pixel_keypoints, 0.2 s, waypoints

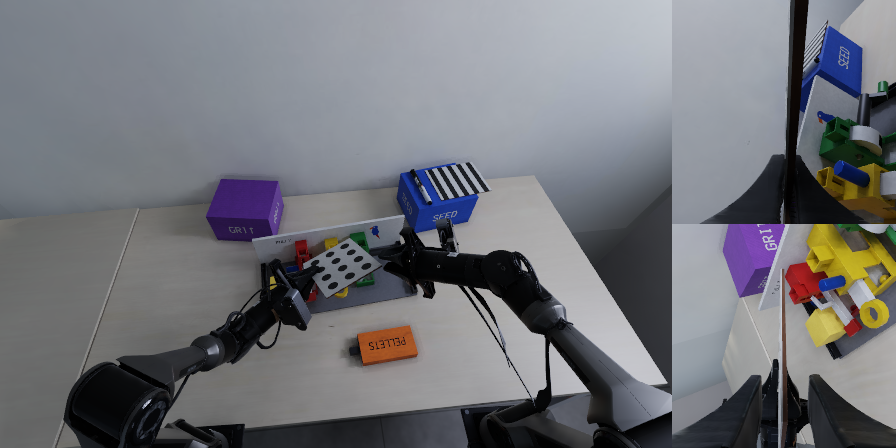R 108 75 698, -74 -2 67, 37 82 44, 27. L -50 109 758, 68 -55 49, 35 83 44, 4. Camera 874, -3 -62 -79

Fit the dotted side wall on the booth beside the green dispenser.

R606564501547544501553567497 L436628502479578499476570503
